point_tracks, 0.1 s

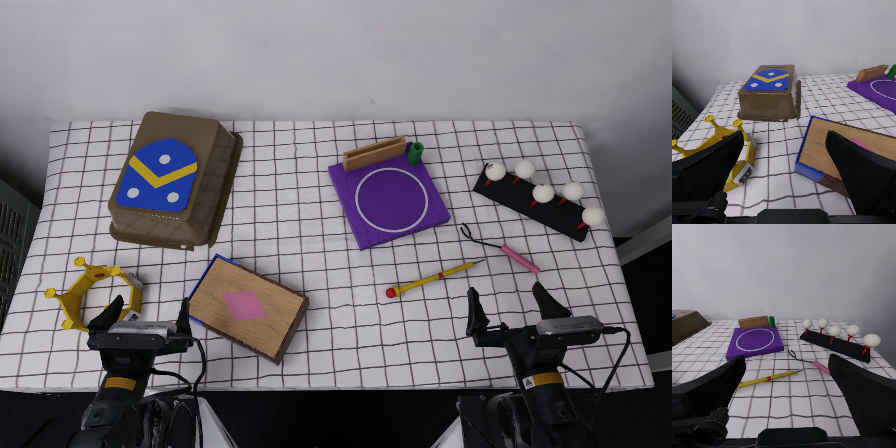R 274 112 696, -10 -78 62, 100 -7 7, 100. L -300 132 708, -1 -69 72, 100 5 6, 100. Camera 850, 1 -41 -91
0: (534.9, 366.8, 0.621)
1: (469.9, 296.5, 0.691)
2: (542.2, 290.6, 0.700)
10: (128.0, 373.8, 0.621)
11: (190.2, 306.2, 0.712)
12: (114.8, 303.4, 0.704)

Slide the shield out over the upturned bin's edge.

10: (125.3, 371.0, 0.612)
11: (189.1, 304.3, 0.705)
12: (113.4, 301.9, 0.699)
